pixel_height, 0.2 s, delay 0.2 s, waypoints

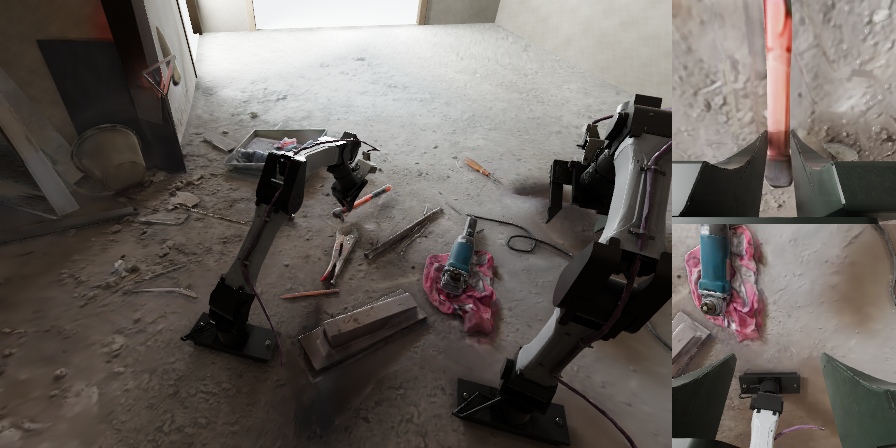R 474 472 545, 13 89 44, 96 1 -29, 87. L 39 745 934, 33 91 25, 65 -3 -76, 23. Camera 790, 0 66 75, 100 0 0

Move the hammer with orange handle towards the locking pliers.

R573220318500500500500 L328205059505584492477
